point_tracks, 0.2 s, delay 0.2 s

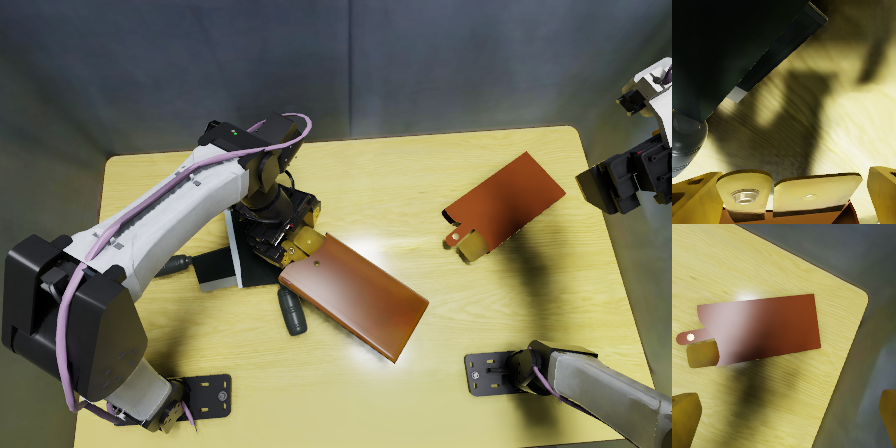R 354 -81 439, -3 -18 98, 86 -51 -7, 93. L -68 26 644, 30 51 81, 52 -80 31, 72. Camera 697, 0 -28 -96
0: (738.3, 157.7, 0.321)
1: (584.7, 181.1, 0.442)
2: (669.9, 132.9, 0.435)
10: (267.2, 201.2, 0.548)
11: (311.7, 218.4, 0.659)
12: (283.4, 260.2, 0.630)

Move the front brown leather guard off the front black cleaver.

0: (738.3, 157.5, 0.321)
1: (584.3, 181.3, 0.442)
2: (670.2, 132.8, 0.435)
10: (308.8, 204.1, 0.542)
11: (343.8, 230.2, 0.644)
12: (326.1, 252.7, 0.632)
